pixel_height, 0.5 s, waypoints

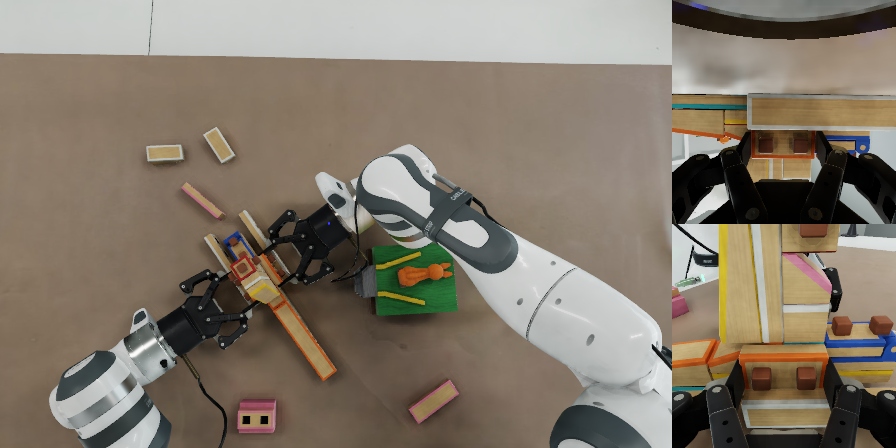R -103 820 36, -79 25 -56, -58 2 82, 64. L -148 817 5, 78 24 57, -59 2 80, 68. Camera 864, 2 99 15, 100 -2 0

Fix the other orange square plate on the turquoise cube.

R272267040501501499459 L248286041500500503511
